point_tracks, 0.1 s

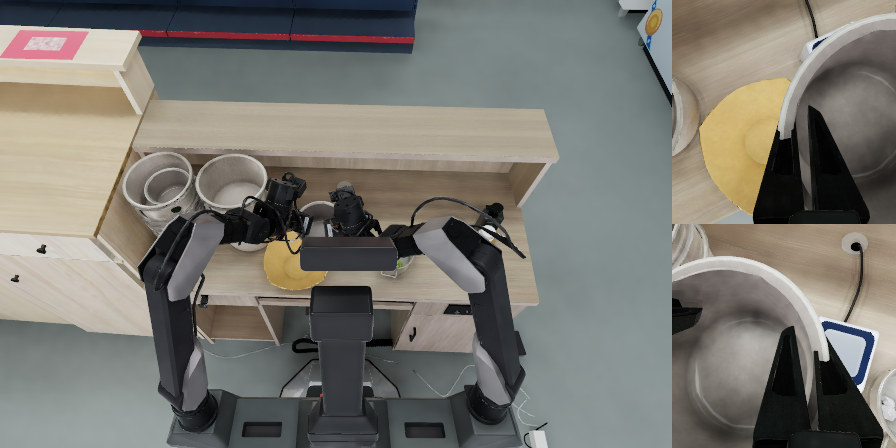R 5 -21 1032, -30 -35 89, 94 -23 23, 8. L -84 -20 1039, 36 -10 93, 89 33 -31, 4. Camera 1130, 0 -52 -85
0: (353.7, 232.7, 0.926)
1: (332.6, 216.9, 1.029)
2: (342.9, 214.5, 1.036)
10: (281.1, 220.5, 0.927)
11: (307.7, 217.9, 1.035)
12: (299.6, 214.9, 1.043)

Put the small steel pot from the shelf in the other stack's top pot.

0: (353.7, 232.6, 0.926)
1: (326.4, 218.4, 1.025)
2: (348.2, 213.0, 1.039)
10: (280.5, 220.5, 0.928)
11: (306.1, 218.0, 1.037)
12: (299.5, 215.6, 1.043)
